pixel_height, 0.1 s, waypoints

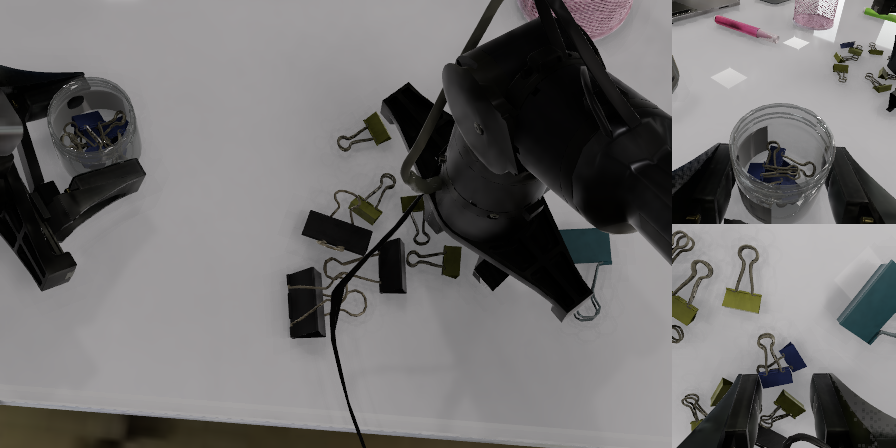R 122 837 289, 0 100 -1, 62 -1 -78, 28. L -109 825 348, 78 41 47, 52 -2 -85, 50. Camera 853, 5 94 33, 100 -5 0

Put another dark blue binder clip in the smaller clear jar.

R468240014500500500484 L094136028501501500494
